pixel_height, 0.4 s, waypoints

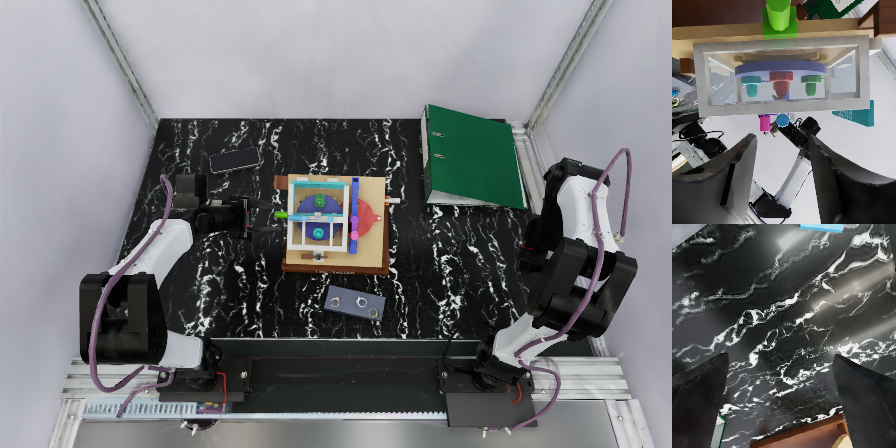R 424 835 412, 22 96 -20, -47 -7 -88, 85. L -146 792 488, 73 55 40, 3 -61 79, 44. Camera 968, -1 86 51, 100 1 0

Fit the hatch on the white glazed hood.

R552294083494508474500 L274218176500500500500
